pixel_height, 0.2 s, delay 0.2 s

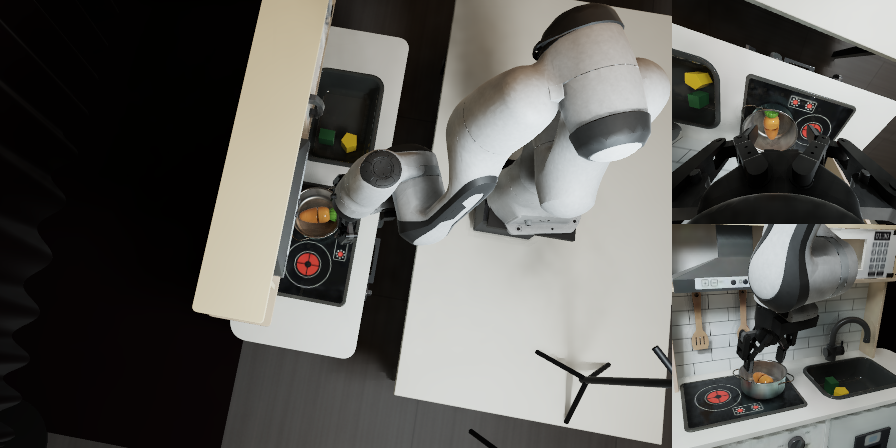R 6 1395 325, -23 97 -3, 11 -1 -99, 75. Camera 1500, 0 98 22, 100 0 0

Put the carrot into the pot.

done
